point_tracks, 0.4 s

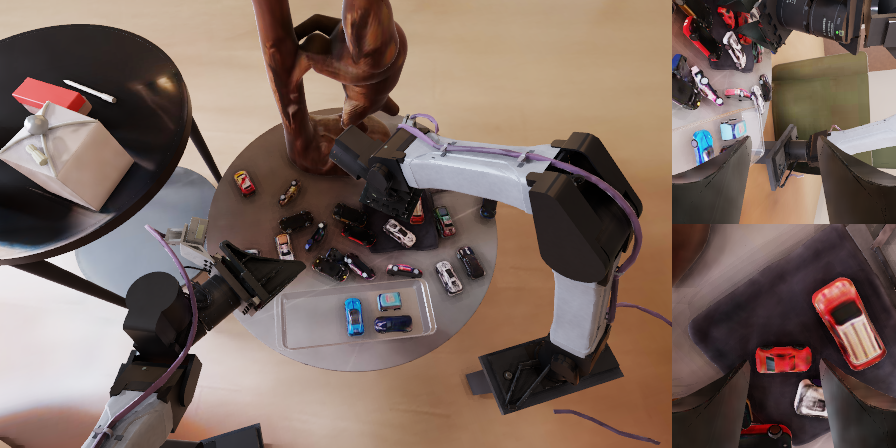R 108 -38 802, 24 -2 97, 89 41 -21, 53. L -69 69 600, 68 -57 47, 32 -35 -88, 49. Camera 738, 0 -43 -90
0: (382.1, 203.1, 0.685)
1: (373.4, 198.0, 0.810)
2: (406.4, 212.4, 0.794)
10: (226.2, 324.3, 0.543)
11: (295.7, 263.7, 0.569)
12: (285.6, 275.1, 0.630)

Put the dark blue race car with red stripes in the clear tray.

0: (380.0, 190.3, 0.649)
1: (369.1, 184.9, 0.773)
2: (403.9, 200.9, 0.760)
10: (226.3, 324.3, 0.543)
11: (295.6, 263.6, 0.569)
12: (285.6, 275.0, 0.630)
